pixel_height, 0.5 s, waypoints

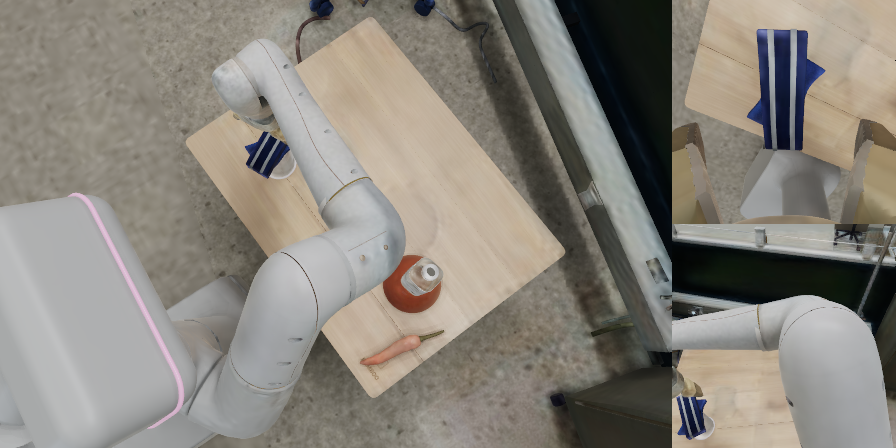R -145 1152 413, 0 100 0, 88 0 -47, 109. Camera 1394, 0 98 18, 100 0 0

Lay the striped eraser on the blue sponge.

done
